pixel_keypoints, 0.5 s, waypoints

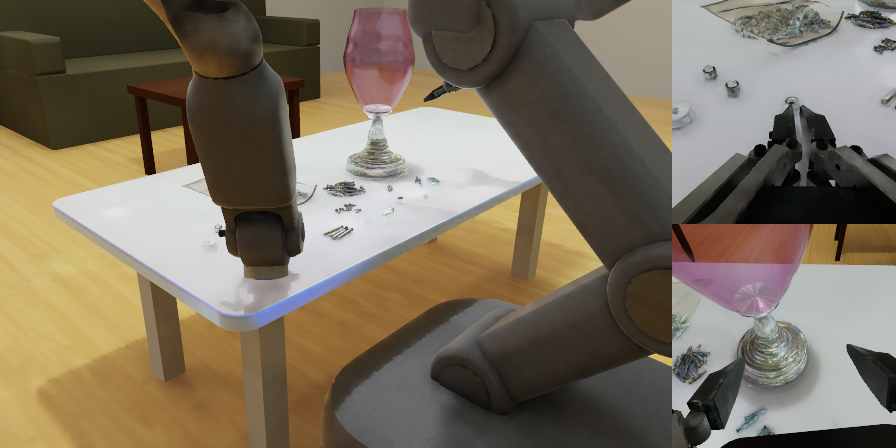R 230 -304 1365, -71 35 61, 50 -36 79, 88. L -117 18 1030, -9 1 100, 99 -5 10, 8. Camera 452, 0 -92 -40

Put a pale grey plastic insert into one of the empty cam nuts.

L433508519440507516429508517
